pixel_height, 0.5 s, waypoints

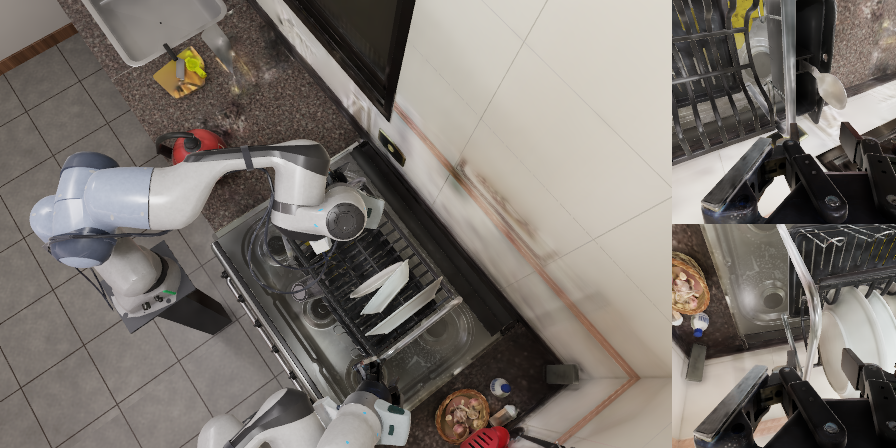R 112 1151 13, 34 83 44, -58 -18 79, 47. L 0 1133 436, -4 86 50, -49 -46 74, 45. Camera 1548, 0 96 30, 100 0 0

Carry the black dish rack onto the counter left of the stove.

R390361373506501503497 L349191370500496500499
